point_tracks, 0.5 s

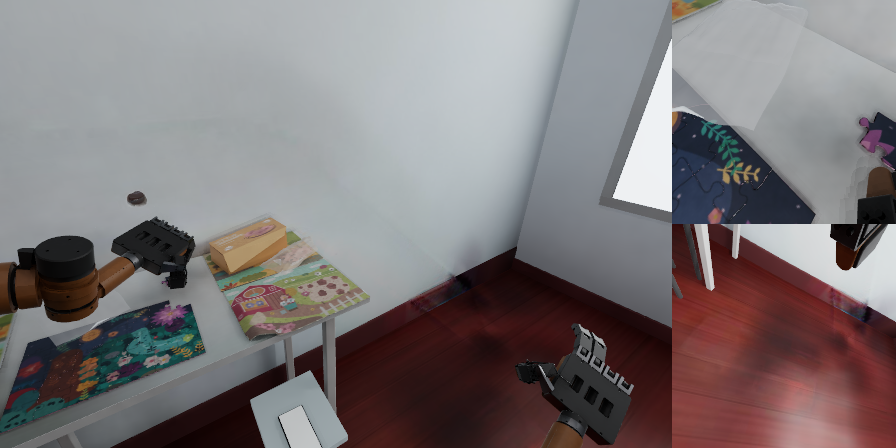R 525 366 807, -13 36 92, -99 5 -16, 150, tips -94 -46 167, -184 -206 115, -161 -231 111, -37 -90 42, -19 -109 34. L -457 141 907, -22 80 56, -39 -60 70, 51, tips -97 75 148, -104 126 151, -80 145 150, -37 91 42, -18 109 35. Base. Camera 530, -1 -91 -42
0: (584.4, 372.2, 0.696)
1: (573.6, 365.0, 0.820)
2: (513.9, 373.2, 0.793)
3: (-0.094, -0.046, 0.167)
4: (-0.184, -0.206, 0.115)
5: (-0.161, -0.231, 0.111)
6: (-0.037, -0.090, 0.042)
7: (-0.019, -0.109, 0.034)
10: (172.0, 241.3, 0.840)
11: (174.2, 265.2, 0.932)
12: (175.1, 283.1, 0.882)
13: (-0.097, 0.075, 0.148)
14: (-0.104, 0.126, 0.151)
15: (-0.080, 0.145, 0.150)
16: (-0.037, 0.091, 0.042)
17: (-0.018, 0.109, 0.035)
base: (0.000, 0.000, 0.000)

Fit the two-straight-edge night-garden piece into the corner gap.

0: (584.5, 372.2, 0.696)
1: (573.7, 364.9, 0.820)
2: (514.0, 373.2, 0.793)
4: (-0.184, -0.206, 0.116)
5: (-0.160, -0.231, 0.112)
6: (-0.038, -0.091, 0.042)
10: (174.1, 238.5, 0.852)
11: (176.0, 262.6, 0.943)
12: (177.2, 279.7, 0.894)
13: (-0.097, 0.076, 0.147)
15: (-0.081, 0.145, 0.150)
16: (-0.038, 0.091, 0.042)
17: (-0.019, 0.109, 0.034)
